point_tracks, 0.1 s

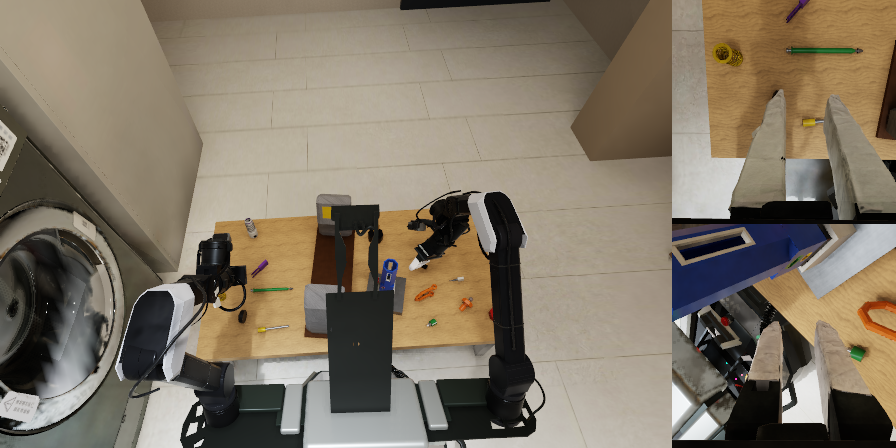R 235 125 1124, -52 67 52, 68 -3 73, 19. L -274 127 999, -1 -3 100, 100 -6 0, 25. Camera 1439, -3 -56 -83
0: (442.1, 239.7, 1.061)
1: (411.4, 266.8, 1.109)
2: (418.5, 265.3, 1.138)
10: (218.6, 279.9, 0.879)
11: (240.9, 271.4, 0.999)
12: (223.8, 272.4, 0.999)

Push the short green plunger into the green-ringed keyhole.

0: (454.0, 239.9, 1.044)
1: (423.2, 269.2, 1.085)
2: (427.5, 265.4, 1.119)
10: (218.6, 279.8, 0.879)
11: (240.8, 271.4, 0.999)
12: (224.1, 272.4, 0.999)
